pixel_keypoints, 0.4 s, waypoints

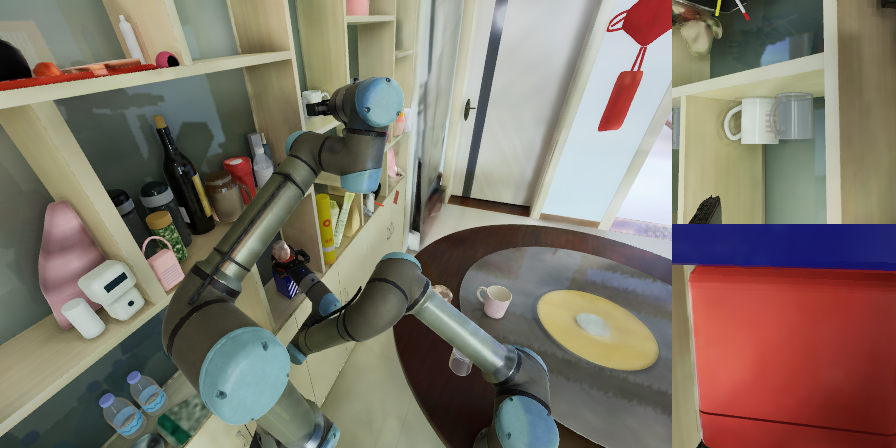R -215 111 1118, -66 -56 51, -75 42 -51, 75. L -13 -305 739, -29 -35 89, -95 23 -21, 87. Camera 977, -9 -83 -55

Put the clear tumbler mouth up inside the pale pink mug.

R465571485458532489435551482 L510323500473329499515320501
